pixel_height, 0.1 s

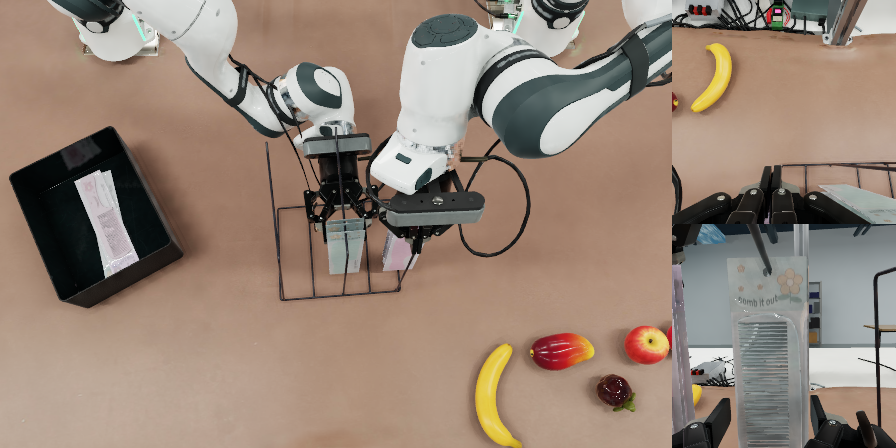R 9 883 289, 9 0 -100, -100 0 -9, 70. L 121 767 241, 1 90 -43, -100 -1 -5, 5. Camera 1052, -1 94 34, 100 1 0

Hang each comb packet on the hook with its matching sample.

R345237170500500500520 L416245280501500500495
